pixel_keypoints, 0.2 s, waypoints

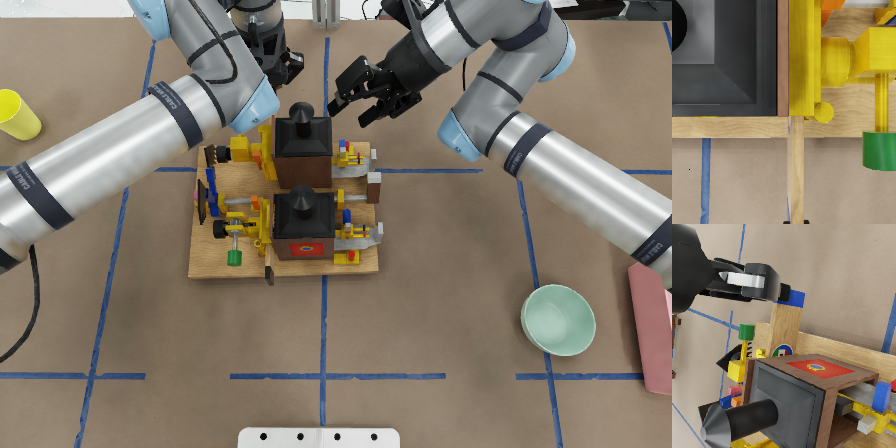R 18 -173 693, -68 41 60, 69 8 72, 71. L -120 -248 805, -2 35 94, -100 3 -3, 8. Camera 796, 1 -35 -94

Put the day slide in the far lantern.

R569270500491327497530351502 L427236496430307497442306496
